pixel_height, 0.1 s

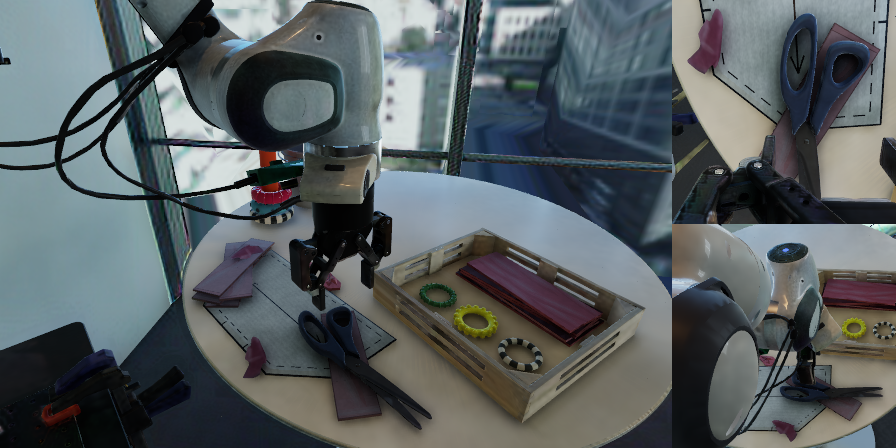R 8 351 453, 0 100 0, 81 0 59, 76. Camera 463, 0 47 88, 100 1 0

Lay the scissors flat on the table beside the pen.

R341310085500500500499
